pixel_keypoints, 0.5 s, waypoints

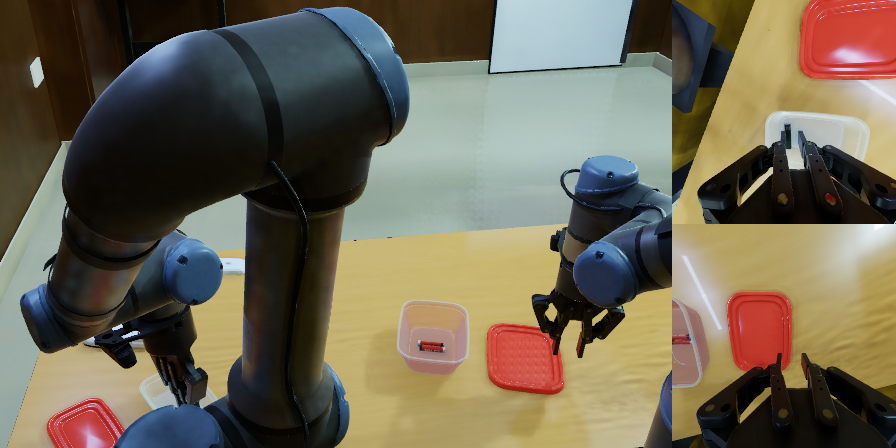R 369 196 1073, 0 86 51, 98 9 -15, 32. L -220 276 1011, 14 92 37, -65 -20 74, 21. Camera 775, 0 -86 -51

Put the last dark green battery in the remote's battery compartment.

R744592500715680500745686500 L345685482347764499363790500
